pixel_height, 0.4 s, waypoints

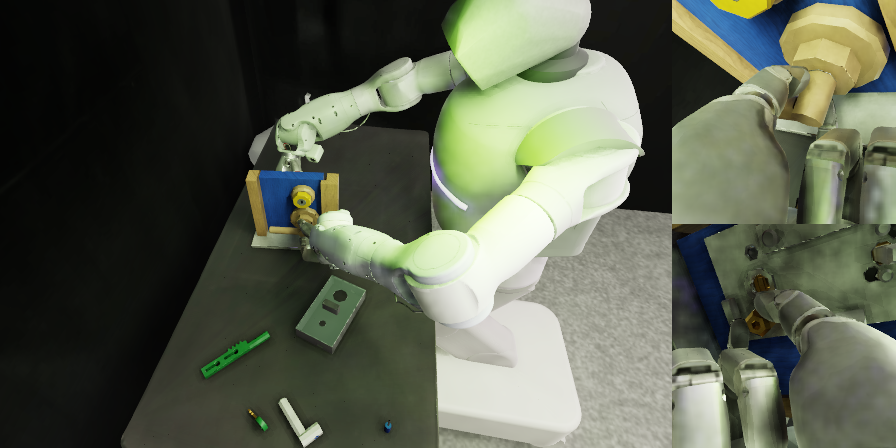R -100 749 807, 51 33 -80, 45 -89 -8, 15, tips -47 -79 195, -46 -102 195, -29 -73 101, -9 -76 96, 11 -84 87. L -90 744 713, -32 11 94, 15 99 -7, 16, tips -41 85 192, -44 113 194, -23 80 98, -2 81 92, 15 86 84. Camera 826, 0 72 70, 100 0 0

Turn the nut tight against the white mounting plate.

R300204076500501501522t495511504i497492503 L302227082500500500484t500499500i500500500m500500500
